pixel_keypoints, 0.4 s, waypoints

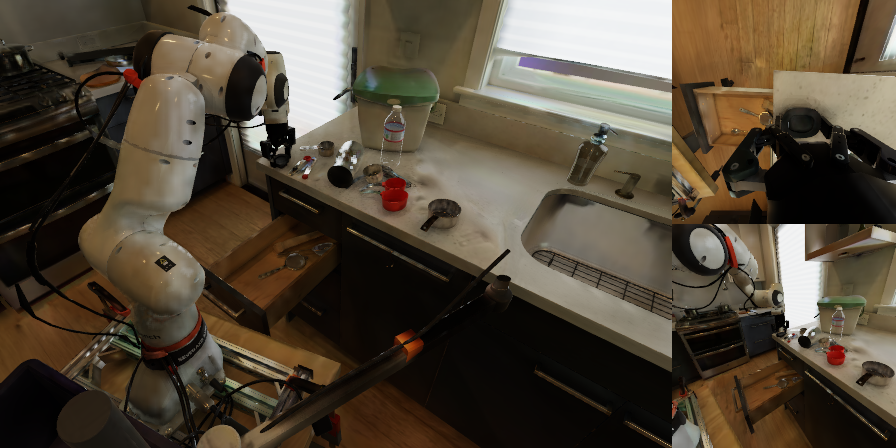R -185 -212 1244, 0 76 64, 59 -52 62, 64. Camera 651, 0 -76 -65

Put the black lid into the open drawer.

R434345450433402462443394444
